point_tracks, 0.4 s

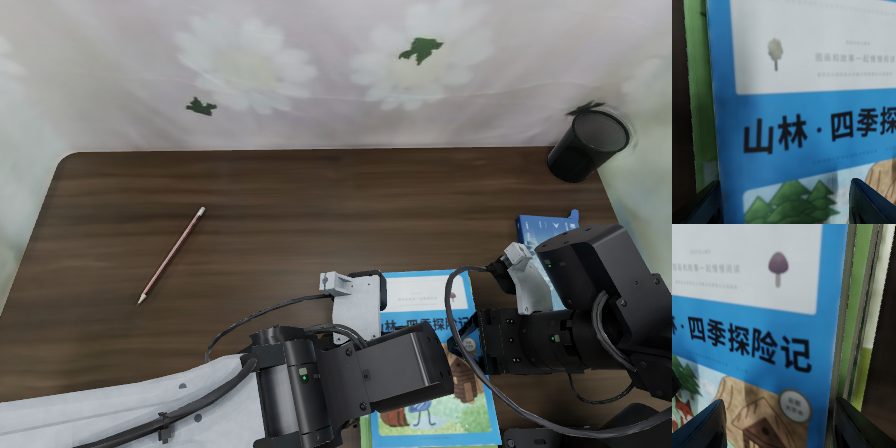R 173 152 476, -48 31 82, 88 15 45, 54. L 63 159 480, 39 9 92, 91 -20 -37, 62. Camera 565, 1 -45 -89
0: (566.2, 339.2, 0.377)
1: (451.1, 344.0, 0.459)
2: (493.1, 344.6, 0.492)
10: (351.8, 374.5, 0.370)
11: (417.0, 346.5, 0.465)
12: (355.2, 351.2, 0.495)

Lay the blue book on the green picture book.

0: (565.8, 343.3, 0.374)
1: (442.6, 351.7, 0.443)
2: (488.1, 350.9, 0.489)
10: (360.4, 378.8, 0.367)
11: (433.3, 348.4, 0.456)
12: (361.3, 354.3, 0.495)
